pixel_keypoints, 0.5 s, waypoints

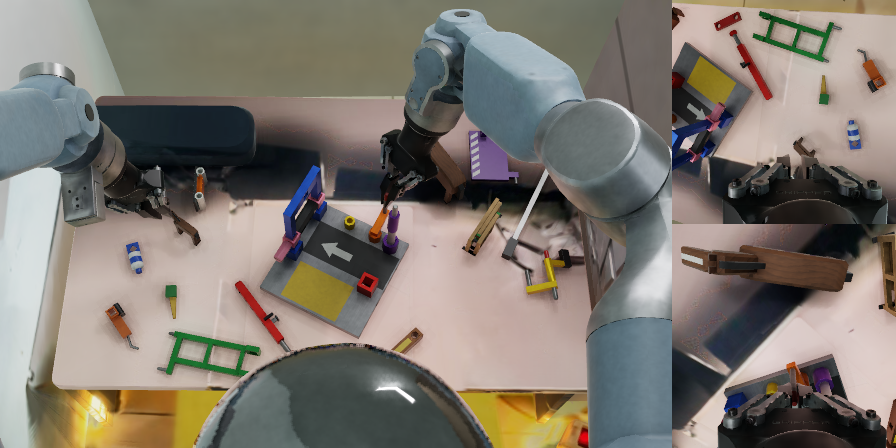R 75 -34 1278, -27 61 75, 64 69 -33, 7. L -236 -13 1171, 23 32 92, -96 20 18, 14. Camera 1215, 0 -43 -90

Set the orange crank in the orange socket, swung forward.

R555384501525459499536474501 L289439500320489500340482500
